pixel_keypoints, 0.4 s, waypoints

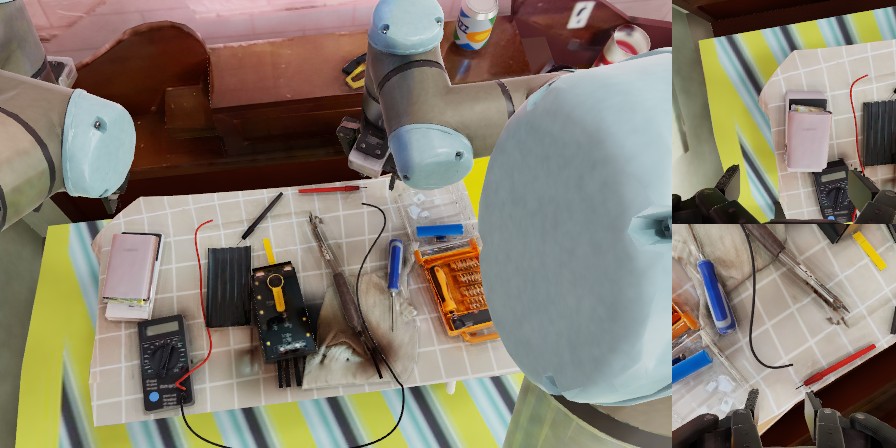R 65 -75 878, -3 41 91, -91 -39 15, 41. L -320 -21 728, -3 58 81, 100 5 1, 87. Camera 840, 3 -41 -91

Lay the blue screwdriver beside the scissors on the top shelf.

R575513437585564450542559441 L207373500288477500198471500
